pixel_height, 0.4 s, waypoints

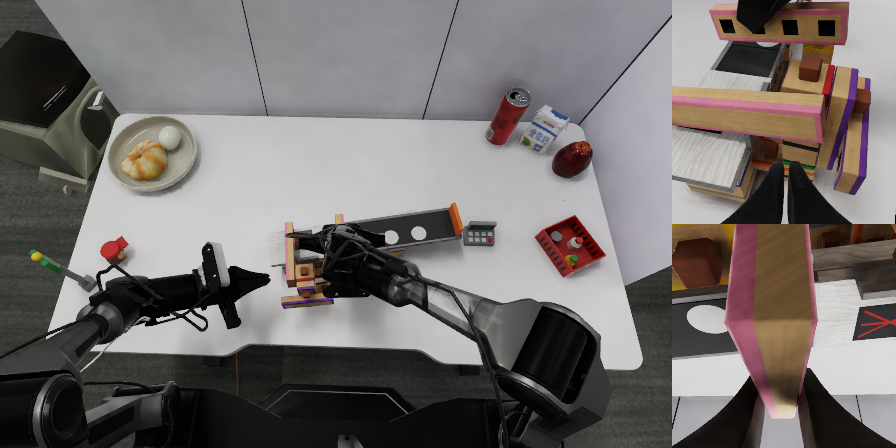R 1 711 302, -4 85 53, -100 -2 -4, 15. L -141 722 221, 81 50 30, 35 0 -94, 0. Camera 859, -1 91 42, 100 1 0

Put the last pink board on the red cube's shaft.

R329239138499495499485 L262280137500500500500
